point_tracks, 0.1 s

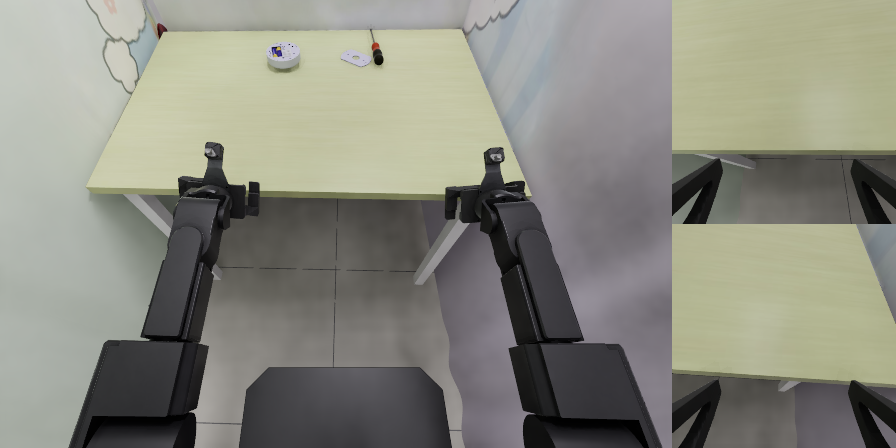R 294 -67 641, 6 -36 93, 99 -7 -10, 100. L -229 -77 635, -9 -38 92, 99 7 12, 99. Base. Camera 556, 0 -50 -86
0: (497.4, 210.5, 0.529)
1: (444.2, 195.2, 0.647)
2: (501.9, 190.5, 0.635)
10: (211.5, 206.3, 0.524)
11: (257.0, 190.3, 0.642)
12: (199.0, 185.7, 0.628)
base: (0.000, 0.000, 0.000)

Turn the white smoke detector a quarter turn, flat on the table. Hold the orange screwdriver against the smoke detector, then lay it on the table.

0: (498.3, 204.9, 0.522)
1: (442.9, 191.7, 0.639)
2: (500.4, 187.1, 0.631)
10: (225.7, 204.0, 0.515)
11: (271.4, 192.6, 0.634)
12: (213.7, 186.5, 0.624)
